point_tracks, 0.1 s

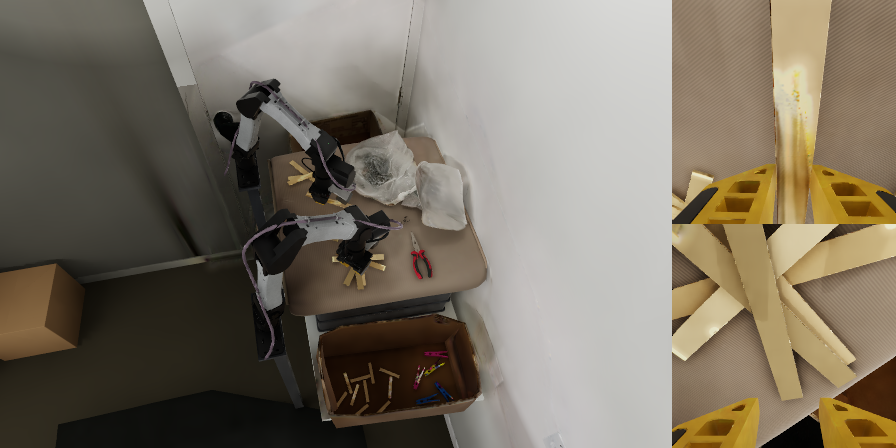R 53 130 1346, -1 55 83, 81 50 -32, 31. L -40 -89 1500, -1 54 84, -38 78 -50, 18. Camera 1262, 0 -54 -84
0: (355.1, 246.5, 1.246)
1: (346.5, 262.1, 1.354)
2: (360.2, 270.9, 1.338)
10: (323.8, 175.6, 1.399)
11: (322.0, 201.9, 1.491)
12: (326.4, 193.7, 1.510)

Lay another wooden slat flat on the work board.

0: (355.1, 246.6, 1.246)
1: (346.4, 262.1, 1.355)
2: (360.3, 271.0, 1.338)
10: (324.2, 176.1, 1.400)
11: (322.1, 201.9, 1.493)
12: (326.0, 194.5, 1.510)
